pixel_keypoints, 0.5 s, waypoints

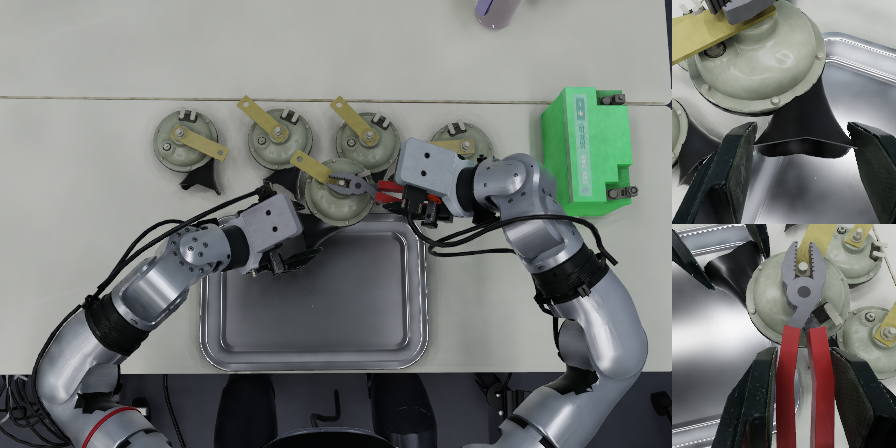R 67 -36 785, -73 1 69, 21 -95 23, 29. L -37 7 822, 73 -17 67, 38 91 -18, 54. Camera 915, 1 -18 -98

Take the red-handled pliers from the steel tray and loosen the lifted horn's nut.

R646420502557454504558431495 L380511504467518505461481496
